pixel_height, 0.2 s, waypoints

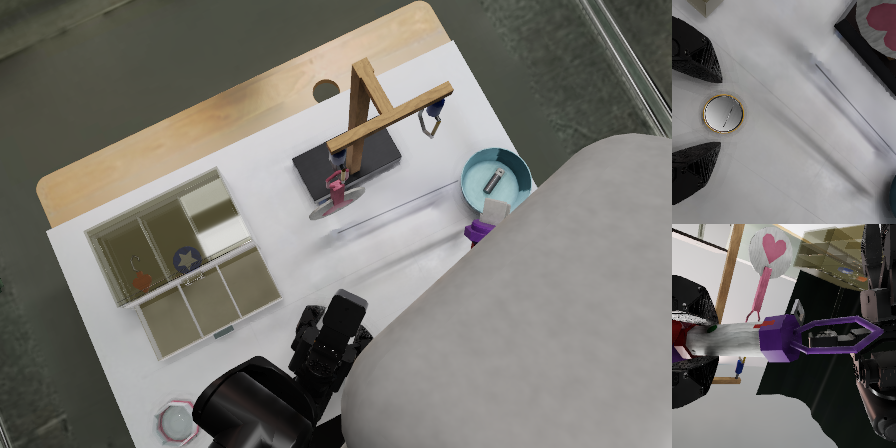R 199 779 79, -89 -23 39, 5 -91 -41, 30. L 9 1001 22, 20 88 42, 90 0 -44, 60. Camera 1023, 0 98 18, 100 0 0

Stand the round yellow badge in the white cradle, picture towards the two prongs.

R490271243500500500470 L343319014500500500501
